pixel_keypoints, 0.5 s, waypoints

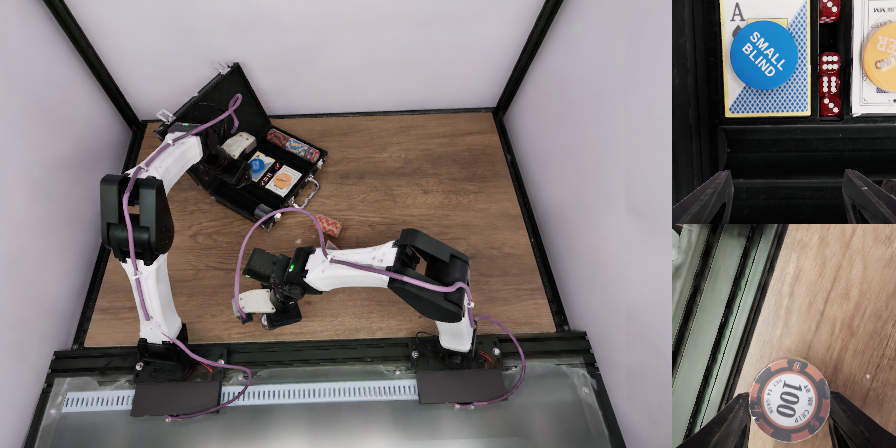R -149 212 882, -40 60 70, -35 -80 49, 39. L -259 -132 1041, 21 20 96, 84 46 -28, 57. Camera 923, -1 -49 -87

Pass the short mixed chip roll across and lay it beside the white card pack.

R482530478446563484441531454 L380400445416431451396415451
